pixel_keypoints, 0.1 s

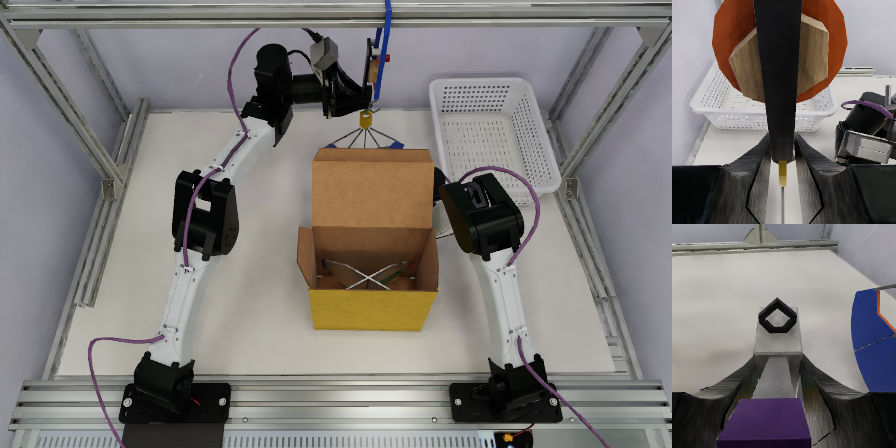R 16 -82 1067, -97 -24 2, 22 -85 48, 34. L 62 -257 961, 100 -8 -2, 5 84 -53, 18. Camera 954, -1 -51 -86

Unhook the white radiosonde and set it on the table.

R558470508506458518509447503 L472319500531317505529306495
